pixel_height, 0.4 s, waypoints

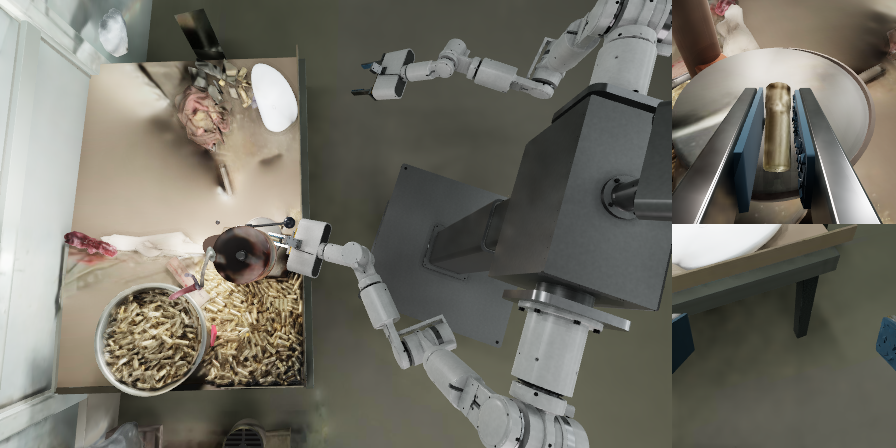R 84 1306 702, -72 65 24, 33 2 94, 94. L -197 1264 152, -87 43 25, 27 0 96, 14. Base. Camera 1466, 0 99 15, 100 0 0

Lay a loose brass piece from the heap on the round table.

R361079160500500500500 L271238200499501500486 B500500500
